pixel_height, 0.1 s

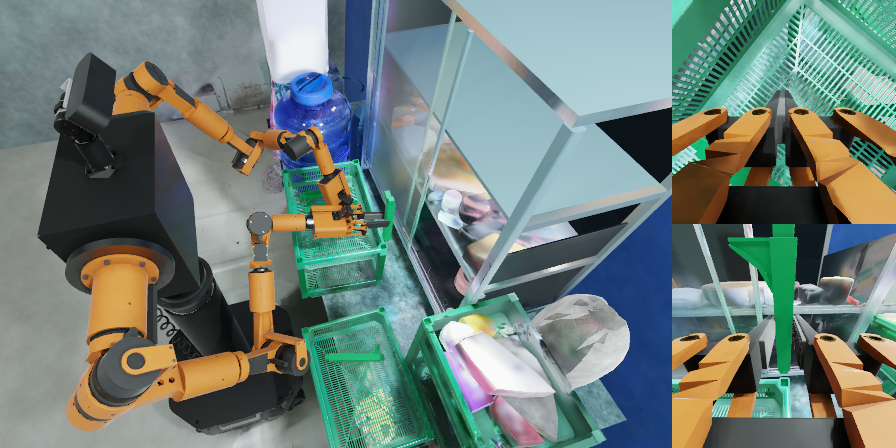R 122 810 625, 97 17 17, 18 -1 -98, 19. L 38 984 738, 30 92 -24, -64 1 -77, 0. Camera 1195, 0 80 60, 100 0 0

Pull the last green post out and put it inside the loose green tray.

R382220384501500501481 L349224216500500499501
